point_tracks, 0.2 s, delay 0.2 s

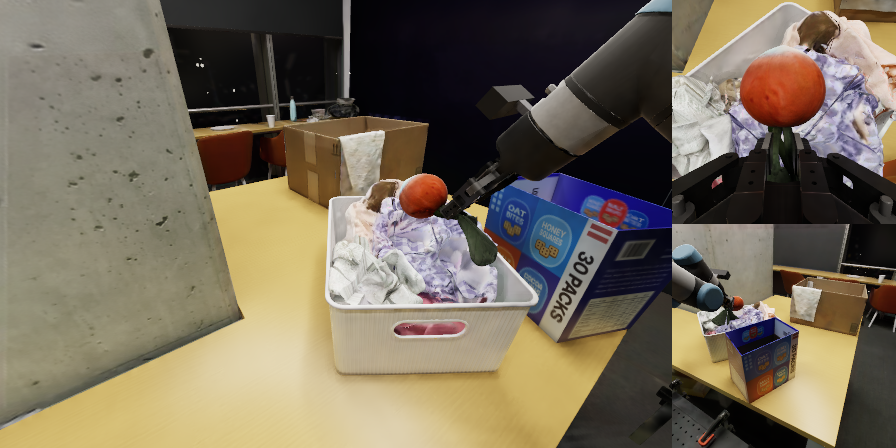R 192 -28 430, -38 50 77, 75 -32 58, 17. Camera 425, -2 -88 -47
0: (526.7, 152.9, 0.337)
1: (450.8, 209.6, 0.420)
2: (462.3, 203.0, 0.441)

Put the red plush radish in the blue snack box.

0: (532.3, 136.5, 0.328)
1: (456.0, 196.0, 0.415)
2: (462.2, 192.7, 0.427)
